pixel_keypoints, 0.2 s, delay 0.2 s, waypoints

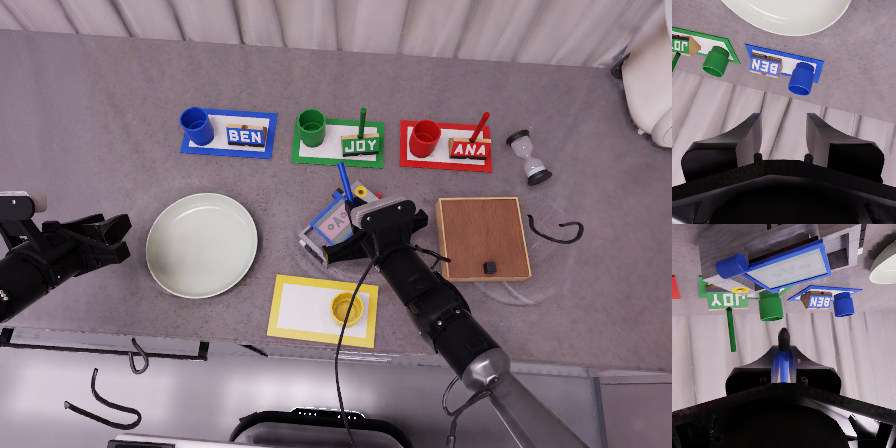R 29 -26 673, -42 -60 68, -91 33 -27, 9. L -309 0 585, 26 -45 85, -96 -2 29, 35. Camera 762, 1 -35 -94

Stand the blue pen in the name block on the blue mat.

R521532509480442464469450465 L237516513309456502338464479
